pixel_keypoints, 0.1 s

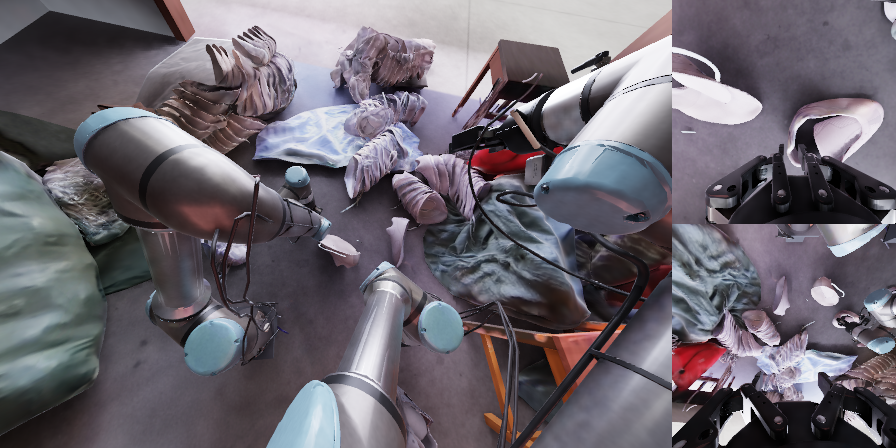R 293 -165 435, -7 -13 99, -100 5 -7, 87. L -121 -49 944, 3 35 94, -92 -36 16, 27. Camera 953, 3 -36 -93

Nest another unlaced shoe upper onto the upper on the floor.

L470464472468478477480485474
